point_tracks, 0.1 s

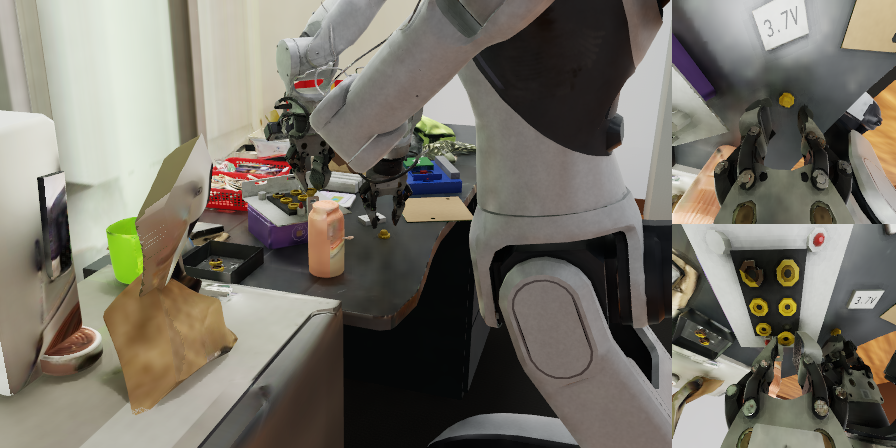R -49 -73 1442, 0 94 35, 89 -16 42, 21. L 94 -8 1459, -3 85 53, 99 -6 15, 33. Camera 543, -1 -94 -35
0: (309.7, 126.0, 1.399)
1: (300.9, 188.1, 1.433)
2: (320.0, 185.2, 1.450)
10: (387.9, 165.4, 1.395)
11: (397.0, 219.0, 1.463)
12: (370.7, 220.6, 1.455)

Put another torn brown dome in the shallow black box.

0: (310.1, 127.7, 1.400)
1: (304.0, 189.4, 1.436)
2: (318.0, 187.2, 1.449)
10: (387.8, 168.1, 1.396)
11: (397.4, 221.2, 1.464)
12: (370.8, 222.8, 1.457)
